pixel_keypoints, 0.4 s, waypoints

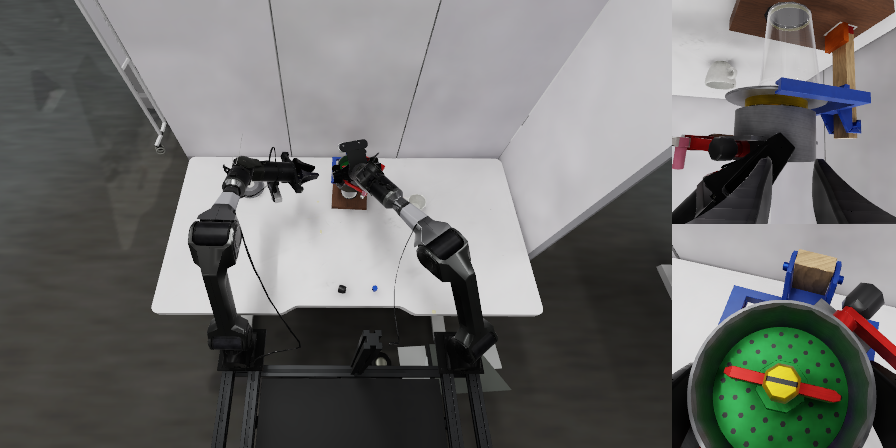R 51 -176 1073, -16 -27 95, 97 -20 11, 91. L -73 -156 1044, 82 -7 57, -37 -82 44, 22. Camera 1043, 1 -47 -88

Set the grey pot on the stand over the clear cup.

R524419504505415506526410501 L440423500473414502480434498
